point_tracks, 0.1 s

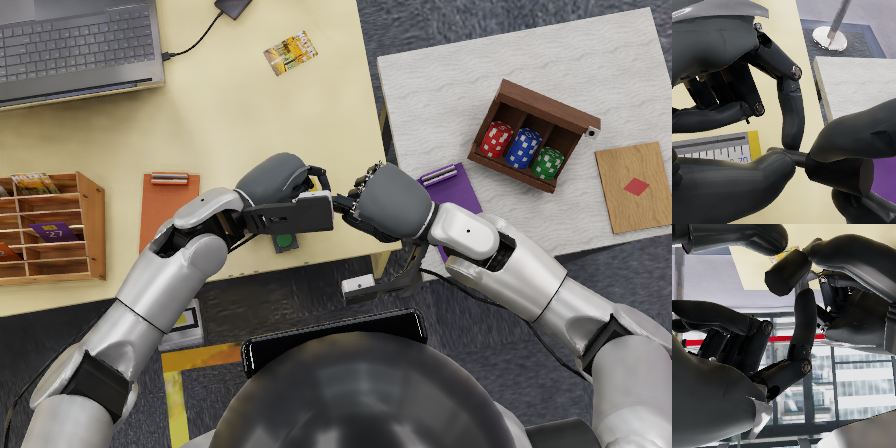R 6 -21 1063, -66 -18 73, -56 -52 -64, 27, tips 47 112 105, 42 140 121, 16 103 60, 2 115 66, -20 114 63. L -15 -30 1088, 65 37 66, -39 91 -12, 6, tips 58 -129 94, 44 -139 106, 21 -111 51, 1 -118 56, -19 -119 55. Camera 1260, 0 -16 -99
0: (401.3, 224.5, 0.975)
1: (349.4, 217.6, 1.078)
2: (331.0, 200.0, 1.048)
3: (0.047, 0.112, 0.105)
4: (0.042, 0.140, 0.121)
5: (0.016, 0.103, 0.060)
6: (0.002, 0.115, 0.066)
7: (-0.020, 0.114, 0.063)
10: (266.5, 168.7, 1.009)
11: (321.9, 211.3, 1.087)
12: (328.9, 195.3, 1.090)
13: (0.058, -0.129, 0.094)
14: (0.044, -0.139, 0.106)
15: (0.021, -0.111, 0.051)
16: (0.001, -0.118, 0.056)
17: (-0.019, -0.119, 0.055)

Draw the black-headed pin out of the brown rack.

0: (402.2, 224.1, 0.977)
1: (351.4, 218.0, 1.081)
2: (331.2, 198.5, 1.048)
4: (0.042, 0.139, 0.121)
10: (266.3, 168.5, 1.009)
11: (322.5, 209.3, 1.087)
12: (327.9, 196.8, 1.089)
14: (0.044, -0.138, 0.106)
